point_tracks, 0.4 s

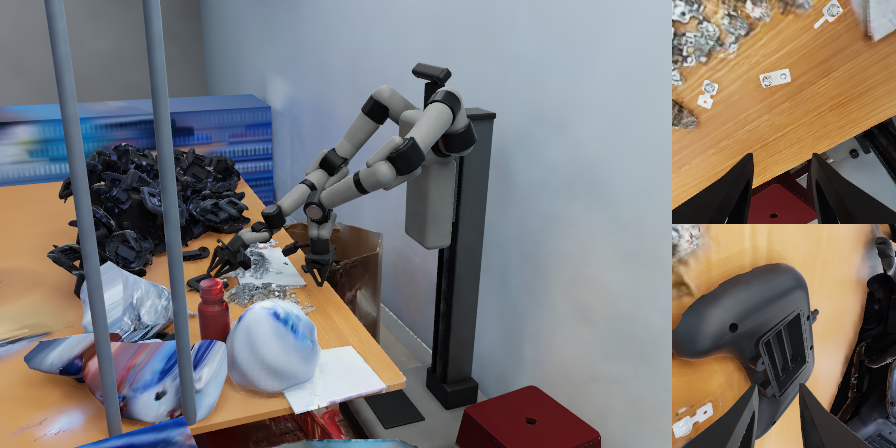R -369 147 1915, -66 74 -11, -57 -60 -57, 25. L -41 160 1825, 3 93 36, 25 -36 90, 36. Camera 832, 0 -94 -34
0: (240.3, 243.3, 1.929)
1: (218.2, 277.1, 1.928)
2: (208.0, 268.8, 1.903)
10: (319.9, 241.3, 1.781)
11: (324.2, 275.7, 1.850)
12: (319.0, 284.3, 1.799)

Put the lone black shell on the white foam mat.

0: (240.5, 243.3, 1.929)
1: (218.2, 277.1, 1.926)
2: (208.1, 268.7, 1.901)
10: (309.9, 241.2, 1.783)
11: (311.9, 276.5, 1.848)
12: (308.7, 284.1, 1.800)
